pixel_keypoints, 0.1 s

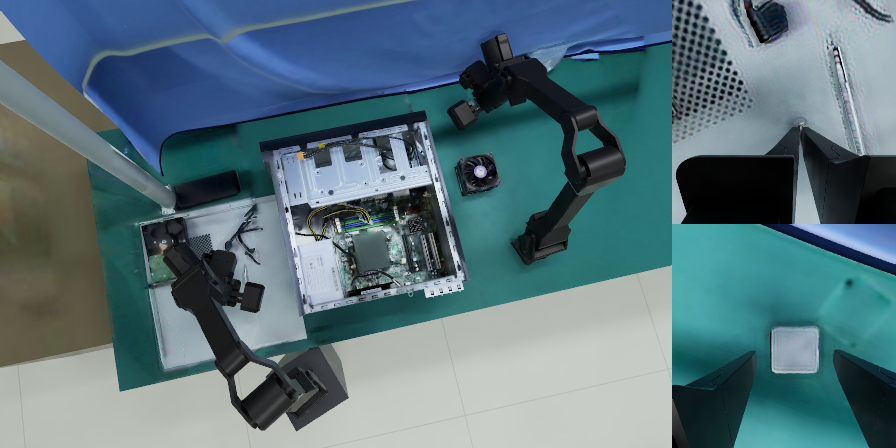R 342 -288 1185, -13 2 99, 83 -55 12, 56. L -251 154 1105, 2 13 99, 98 20 -4, 1. Camera 1140, 1 -17 -99

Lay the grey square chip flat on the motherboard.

R659308504626340504647319503 L380600503396601503390599503
